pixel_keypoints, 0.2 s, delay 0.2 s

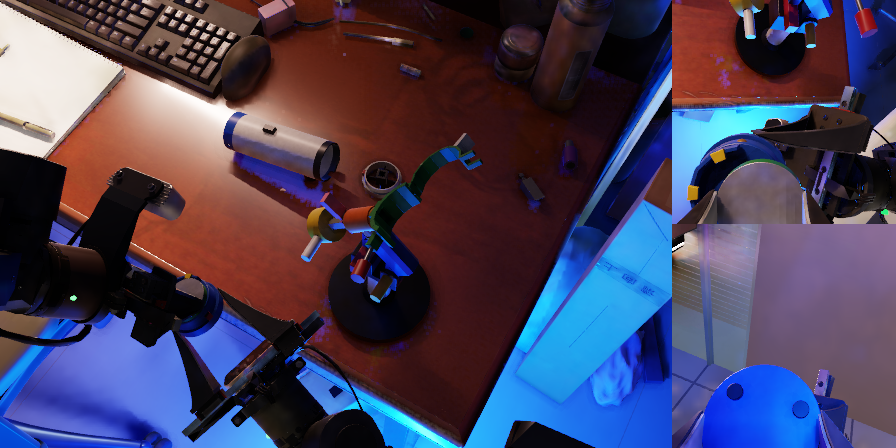R -129 91 706, -67 -74 5, -74 66 -11, 56. L -145 67 663, 58 17 80, 75 28 -60, 41. Camera 879, -3 -48 -88

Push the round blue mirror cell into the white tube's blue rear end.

R451779498383621494355658500 L234595509355617526341606489
